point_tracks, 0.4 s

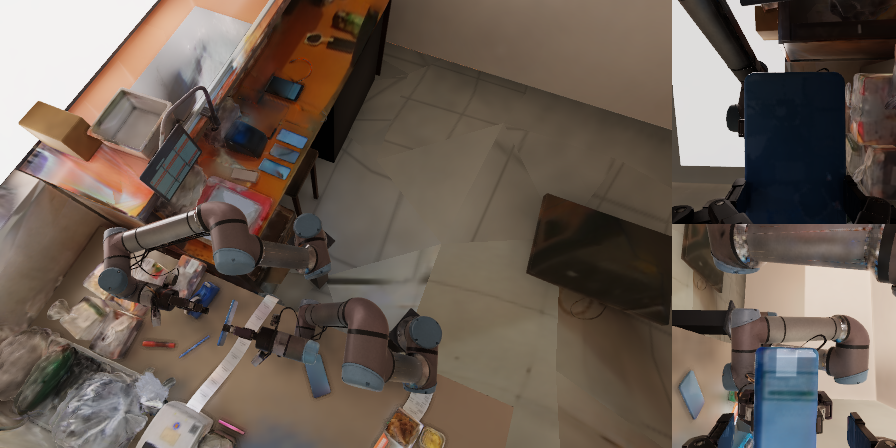R -448 297 1219, 96 27 -1, 8 -34 -94, 88. L -373 354 1207, -96 -27 1, -9 33 94, 76. Camera 1608, 0 -36 -93
0: (172.3, 300.8, 1.221)
1: (209.6, 311.9, 1.270)
2: (201.3, 308.5, 1.169)
10: (260.3, 337.6, 1.206)
11: (229.1, 328.8, 1.252)
12: (223.4, 327.2, 1.162)

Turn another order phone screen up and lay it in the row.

0: (178.7, 302.6, 1.223)
1: (215.8, 313.5, 1.271)
2: (207.8, 310.2, 1.170)
10: (260.2, 337.7, 1.206)
11: (228.5, 328.6, 1.241)
12: (224.1, 327.5, 1.173)
